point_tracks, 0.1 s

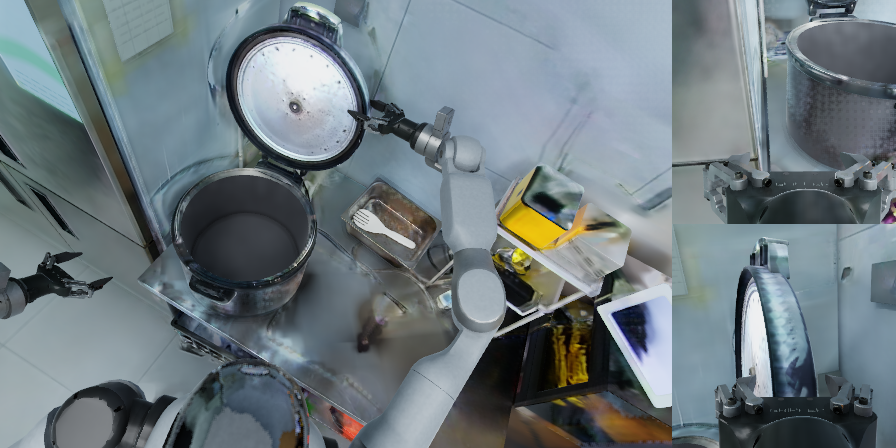R 59 -305 954, -79 -51 34, 60 -53 60, 78. L -580 100 899, 33 -22 92, 82 55 -16, 102. Camera 1189, 21 -52 -83
0: (398.1, 125.5, 0.914)
1: (347.6, 112.5, 0.924)
2: (369.1, 99.5, 0.983)
10: (45.8, 282.8, 0.789)
11: (115.7, 279.3, 0.890)
12: (79.8, 250.9, 0.909)

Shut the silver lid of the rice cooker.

0: (398.5, 125.5, 0.915)
1: (352.4, 110.0, 0.937)
2: (365.5, 102.0, 0.973)
